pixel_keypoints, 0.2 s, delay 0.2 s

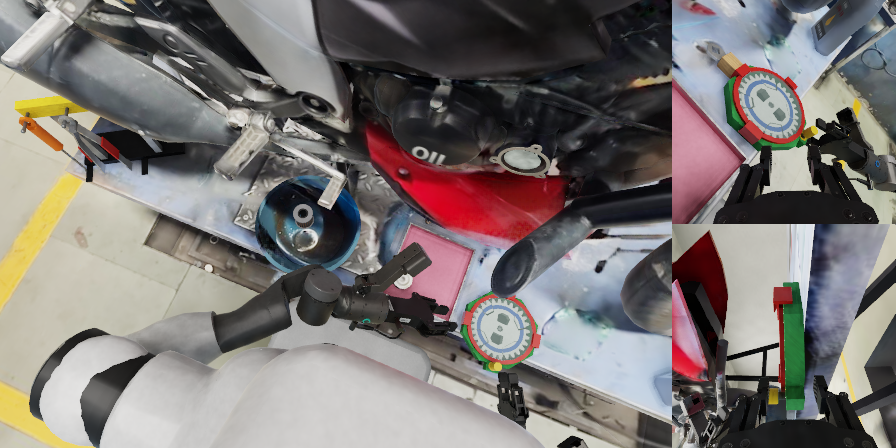R 350 315 833, -3 -95 30, 0 30 95, 42. L 209 177 773, 92 21 34, 17 57 -81, 33. Camera 904, 0 -30 -95

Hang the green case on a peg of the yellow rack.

R680830500677733496664729503 L529606478594614483576598496
